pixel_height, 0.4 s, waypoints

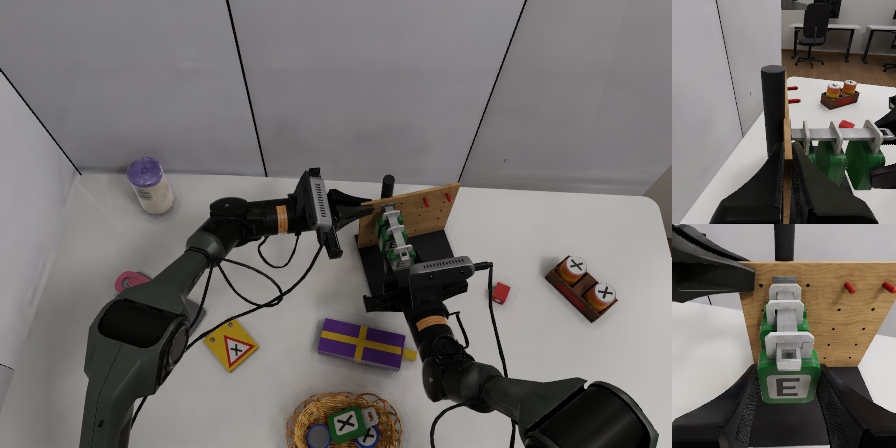R 105 824 358, -20 35 91, 98 -1 22, 44. L 43 782 440, 95 20 23, 23 0 -97, 5. Camera 942, -1 89 46, 100 1 0

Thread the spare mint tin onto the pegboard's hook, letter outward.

R400254120501499500456 L365207161500500500495
